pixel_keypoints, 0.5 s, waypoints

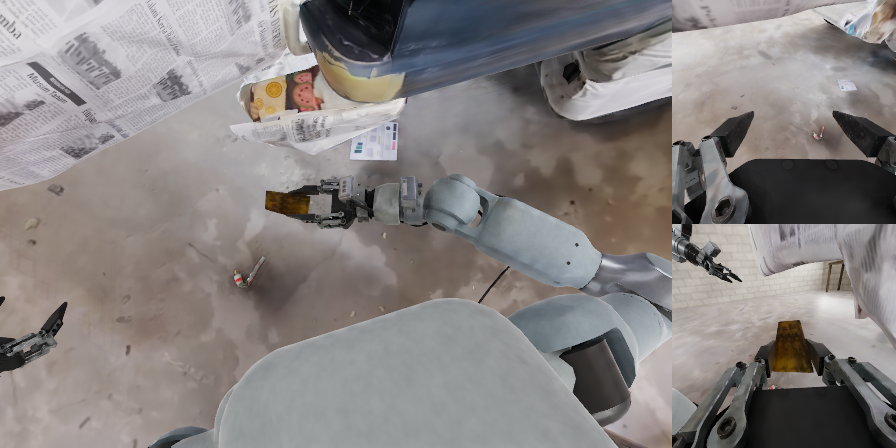R -83 -38 783, -98 -1 20, 6 -96 27, 45. L -485 122 658, 7 -63 77, 100 8 -2, 101. Camera 1191, 0 -25 -97

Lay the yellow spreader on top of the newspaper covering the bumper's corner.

R502379172427402242440351243
